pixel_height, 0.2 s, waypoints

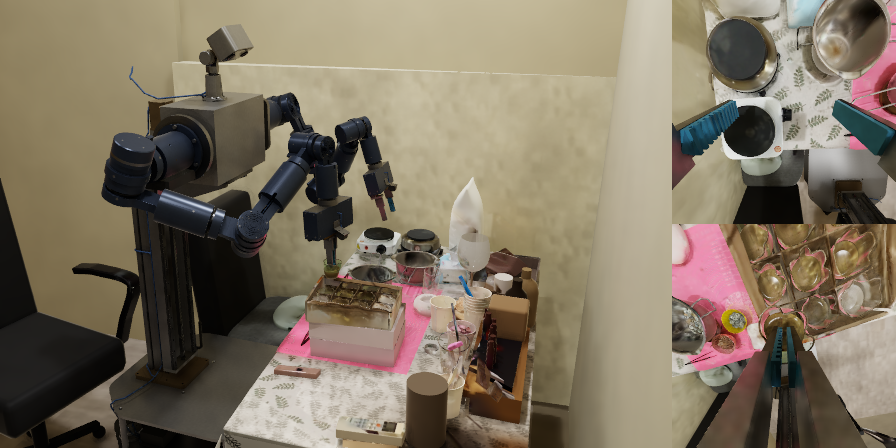R -12 686 1592, 5 100 -3, -56 0 -83, 5. L 178 726 2107, 28 95 -10, -35 0 -94, 91. Camera 900, 0 34 94, 100 0 0

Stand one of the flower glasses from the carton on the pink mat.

R326260215500493500541 L388213172500500500499
